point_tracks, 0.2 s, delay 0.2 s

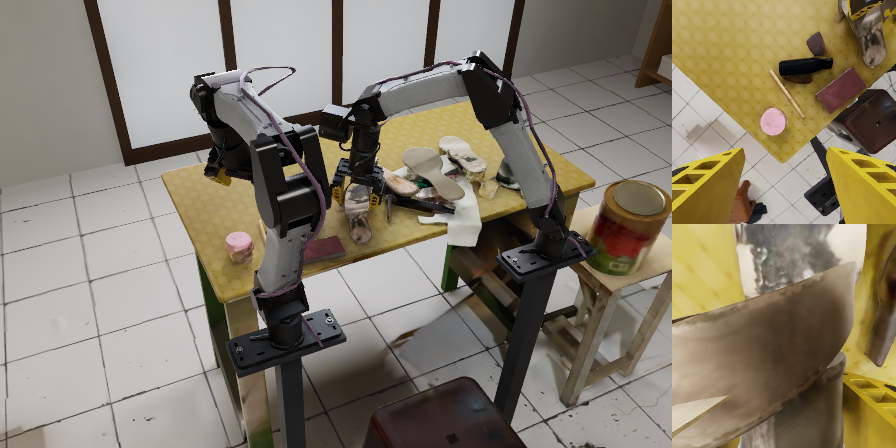R 45 -51 1397, -12 83 55, 97 20 -10, 63. L -176 -77 1190, 9 55 83, 95 21 -24, 71. Camera 874, 0 -78 -62
0: (363.0, 154.8, 1.331)
1: (337.8, 198.1, 1.401)
2: (373.5, 205.3, 1.393)
10: (231.4, 143.3, 1.091)
11: (267.2, 188.6, 1.180)
12: (224.2, 179.6, 1.201)

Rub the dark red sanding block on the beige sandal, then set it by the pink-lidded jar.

0: (370.5, 122.3, 1.289)
1: (356.4, 173.1, 1.350)
2: (375.5, 173.8, 1.353)
10: (263.4, 166.1, 1.145)
11: (291.4, 220.1, 1.209)
12: (270.2, 194.7, 1.264)
